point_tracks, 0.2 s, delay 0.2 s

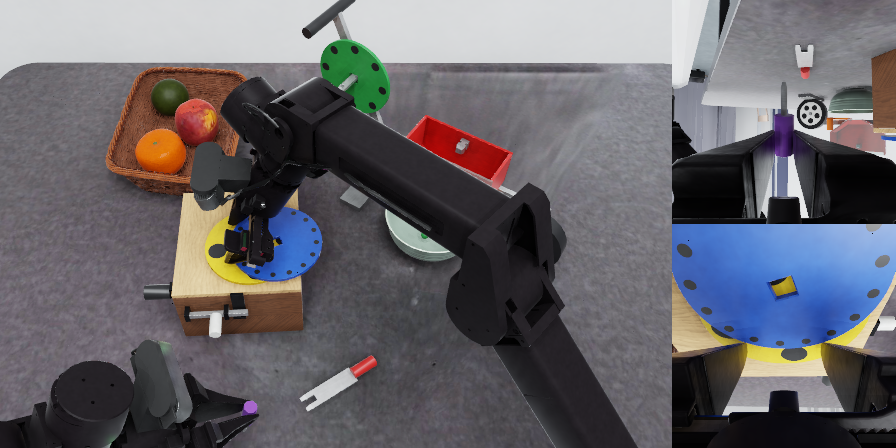R -131 19 796, -49 56 67, 4 78 -62, 61. L -97 204 665, 79 -1 61, -44 -70 57, 14. Camera 753, 1 -63 -78
0: (273.0, 182.5, 0.716)
1: (235.9, 214.7, 0.821)
2: (231.9, 264.8, 0.771)
10: (134.9, 437.7, 0.592)
11: (239.8, 399.8, 0.675)
12: (251.3, 427.4, 0.656)

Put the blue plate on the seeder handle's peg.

0: (280.9, 179.7, 0.713)
1: (242.7, 213.5, 0.818)
2: (241.0, 264.2, 0.767)
10: (134.9, 437.6, 0.592)
11: (242.1, 405.3, 0.671)
12: (248.8, 421.4, 0.659)
